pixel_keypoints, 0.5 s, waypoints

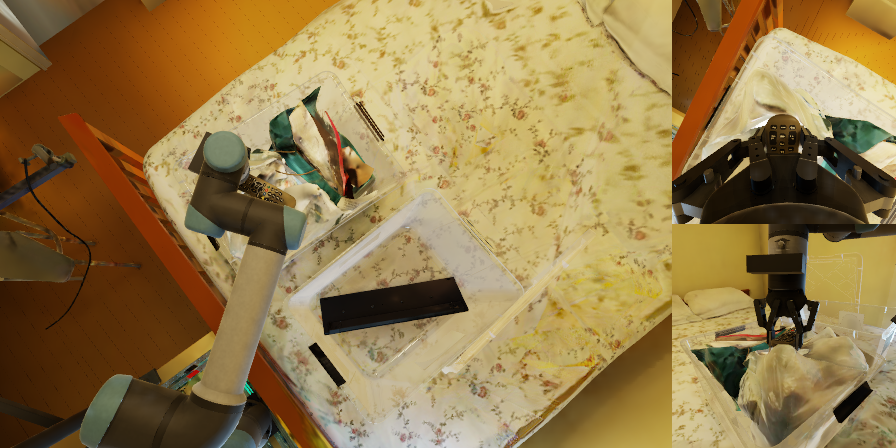R -252 -116 1003, -18 6 98, 40 -91 13, 49. Camera 1301, 0 -13 -99

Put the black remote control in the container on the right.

R461473462460494469460477464
